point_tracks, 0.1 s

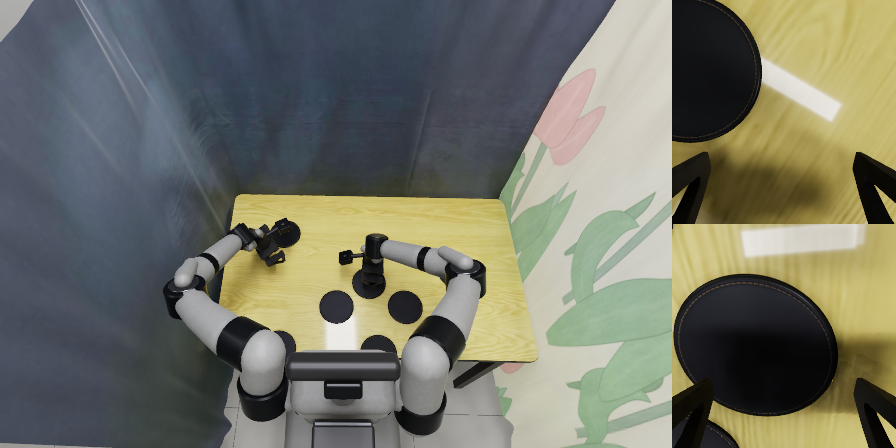R 120 165 1320, 1 61 79, 5 -79 61, 89. L -205 91 1345, 36 35 87, 52 70 -49, 90. Camera 1249, -1 -51 -86
0: (373.8, 253.4, 1.225)
1: (371.6, 287.3, 1.287)
2: (371.5, 259.2, 1.353)
10: (257.9, 239.7, 1.241)
11: (283.5, 262.6, 1.318)
12: (269.5, 239.1, 1.372)

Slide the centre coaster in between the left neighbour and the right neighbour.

0: (372.6, 253.5, 1.227)
1: (370.2, 287.3, 1.289)
2: (370.0, 259.3, 1.355)
10: (257.7, 239.0, 1.239)
11: (283.2, 261.8, 1.318)
12: (269.1, 238.3, 1.371)
